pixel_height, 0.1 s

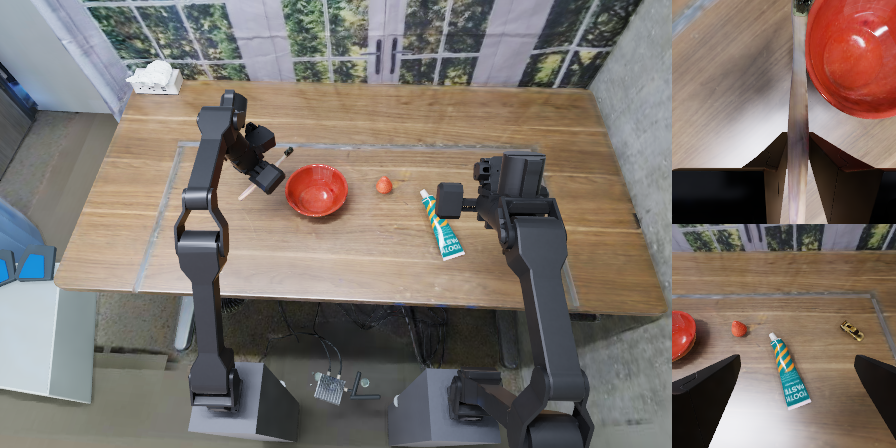R 264 654 435, 1 66 75, 100 2 -3, 86. L -196 821 595, 21 96 15, 73 -5 -68, 12. Camera 934, -1 87 49, 100 1 0

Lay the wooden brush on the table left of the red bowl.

R478192281500500500501 L238182096494476501488
